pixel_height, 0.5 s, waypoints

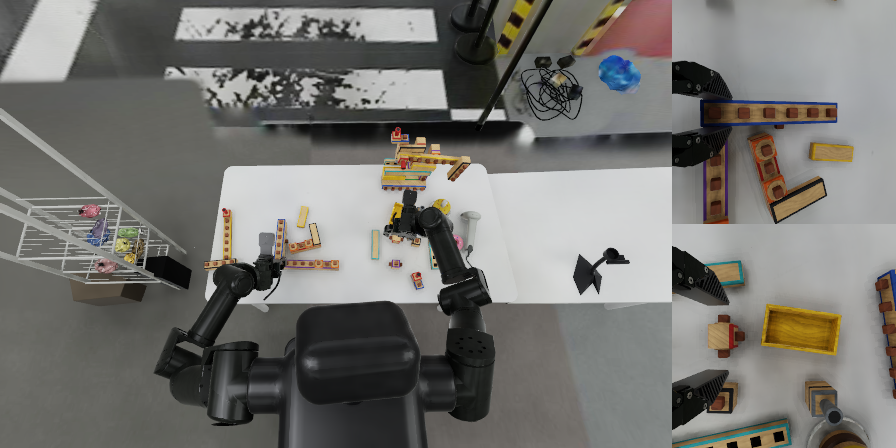R 243 1292 460, 3 99 16, 98 0 -19, 75. L -236 1269 353, 2 89 46, 100 0 -4, 31. Camera 1337, -1 93 37, 100 1 0

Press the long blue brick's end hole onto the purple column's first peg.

R398236046500500500501 L278262059498500501469
